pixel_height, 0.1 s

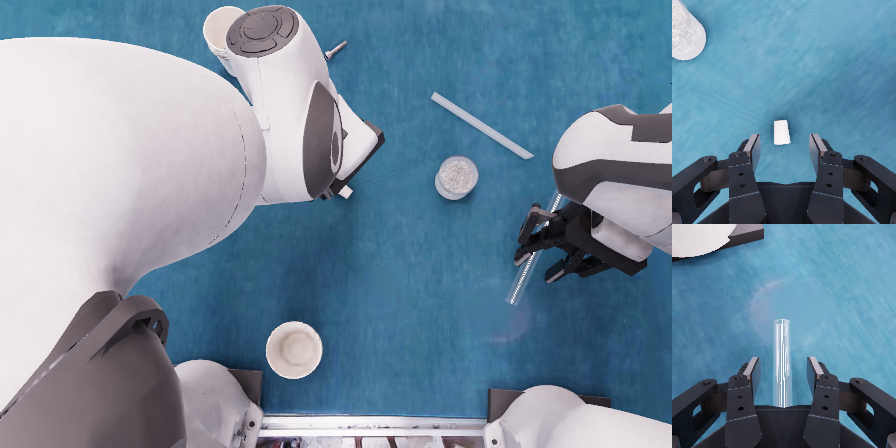R 287 802 99, -32 87 -38, -88 -13 46, 42. L -5 780 221, 20 97 -15, -66 2 -75, 45. Camera 850, 0 98 19, 100 0 0

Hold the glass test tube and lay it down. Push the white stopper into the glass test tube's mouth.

R535264032499498502500 L333177039497491500501
